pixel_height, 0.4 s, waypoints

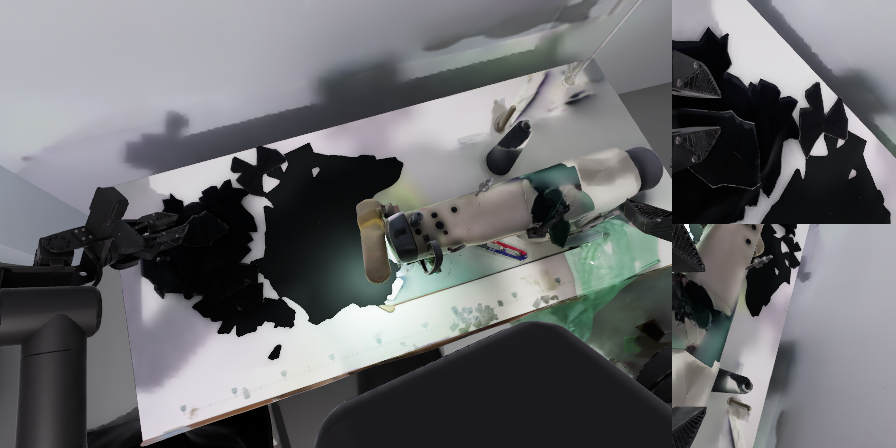R 424 500 242, -54 59 60, 76 4 65, 108. L -328 767 259, 43 74 52, 76 0 -64, 29. Camera 823, 0 95 32, 100 0 0

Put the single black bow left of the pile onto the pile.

L174224070500500499501
